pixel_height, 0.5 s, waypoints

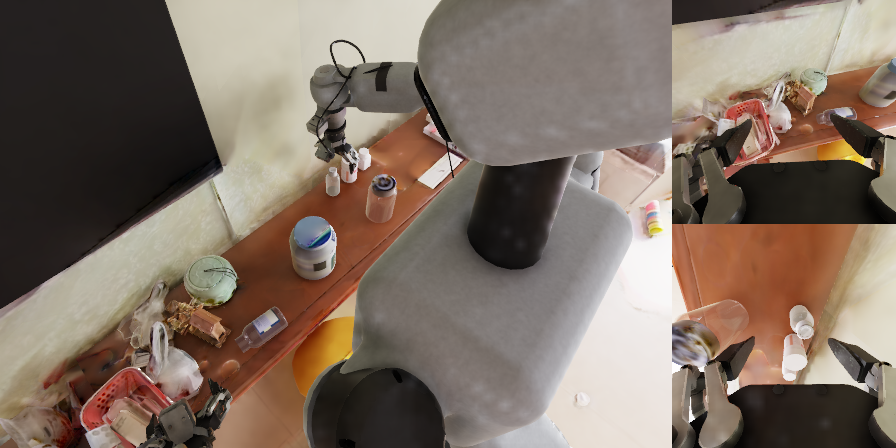R 7 858 830, 8 99 10, -83 1 55, 99. L -279 747 148, -46 59 66, 82 0 57, 100. Camera 995, 0 81 58, 100 0 0

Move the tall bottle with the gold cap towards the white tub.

R357164174478516518501
